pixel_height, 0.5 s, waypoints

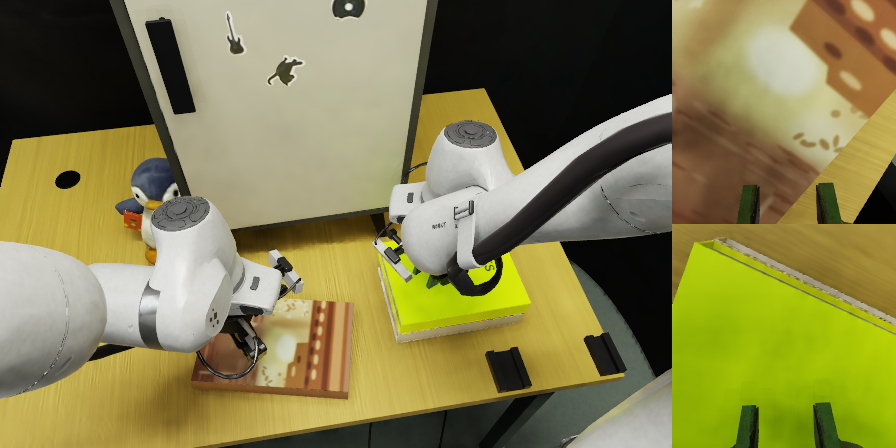R 163 848 508, -4 100 -3, -61 0 79, 32. L -143 845 365, 11 99 -7, 60 -12 -79, 33. Camera 954, 0 81 59, 100 0 0

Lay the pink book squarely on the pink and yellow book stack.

R372282101500495500499 L181362105495494495501
